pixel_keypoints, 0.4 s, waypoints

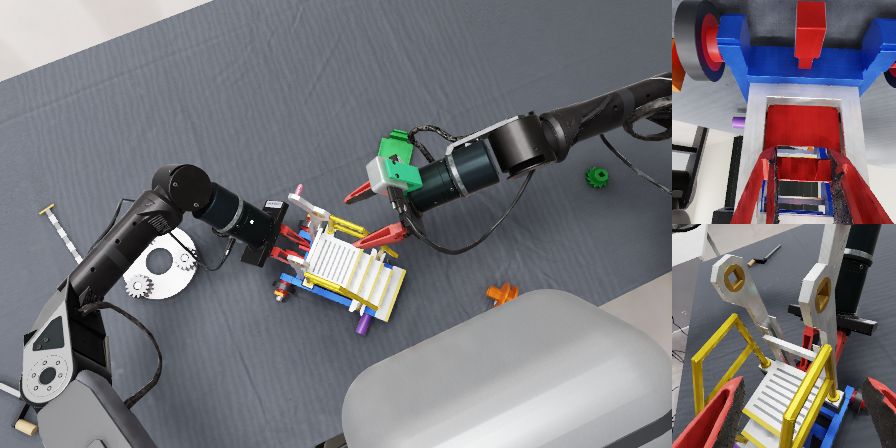R 34 -6 705, -86 36 36, -17 -87 46, 65. L -62 47 843, 65 42 63, 36 -91 22, 24. Camera 923, 0 -23 -97

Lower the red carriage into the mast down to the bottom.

R604444500530536499519453501 L409498505466534501461551508
